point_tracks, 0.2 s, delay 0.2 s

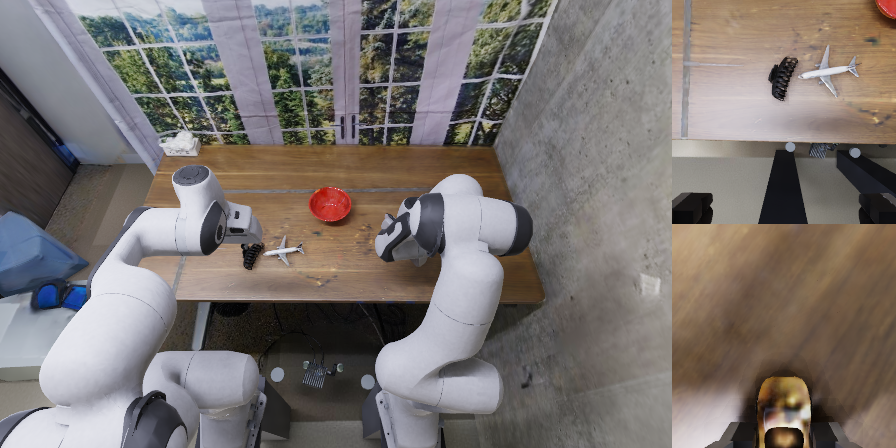R 234 95 1269, -1 55 84, 58 68 -44, 27. L -289 56 923, -1 54 84, 100 0 2, 78. Camera 1125, 1 -55 -83
0: (406.3, 232.8, 1.169)
1: (396.2, 245.6, 1.279)
2: (404.8, 254.9, 1.259)
10: (214.2, 220.1, 0.822)
11: (245.5, 245.1, 0.924)
12: (208.2, 245.3, 0.922)

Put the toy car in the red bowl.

0: (408.3, 226.7, 1.138)
1: (398.3, 240.8, 1.248)
2: (406.3, 249.3, 1.229)
